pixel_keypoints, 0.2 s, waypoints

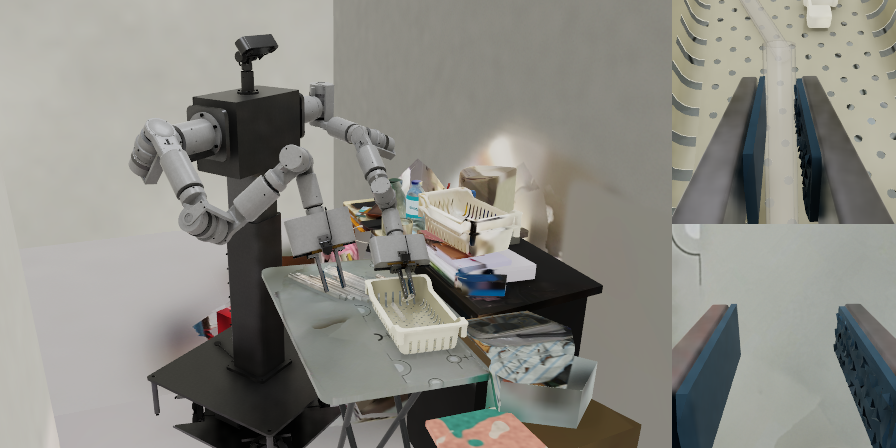R -4 149 1593, 26 96 -9, -96 24 -15, 34. L 201 191 1785, 14 81 -58, -98 5 -17, 11. Camera 856, 0 -94 -34

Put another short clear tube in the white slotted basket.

R486520500510585500487594500 L564554502568609503576608502
